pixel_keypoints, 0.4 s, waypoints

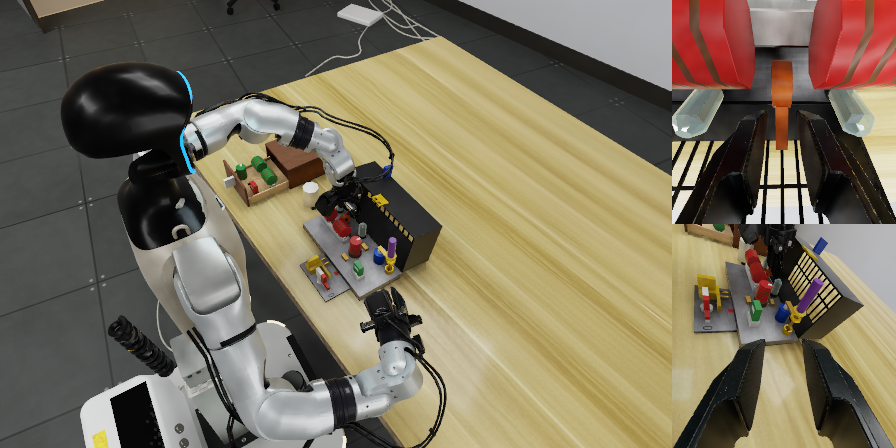R 87 126 773, -5 -51 86, 90 -40 -19, 27. L 38 -27 1002, 20 54 82, -54 -64 55, 21. Camera 790, 0 -65 -76

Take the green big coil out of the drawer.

R560681500536614501562597500 L502412456507456462517473461
